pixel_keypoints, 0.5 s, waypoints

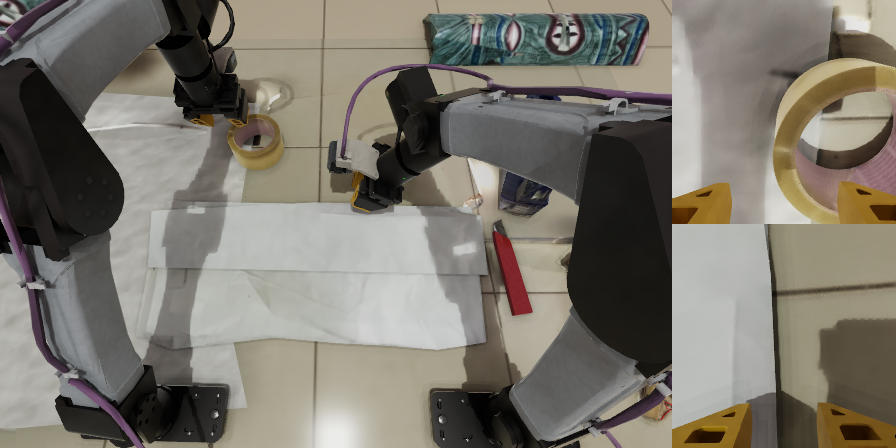R 38 -57 573, -54 30 78, 7 -91 40, 25. L -206 -192 584, 1 28 96, 100 1 -1, 43. Camera 546, -1 -40 -92

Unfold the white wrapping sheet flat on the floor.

R564427551519483542519455539 L361274500405345500373345500
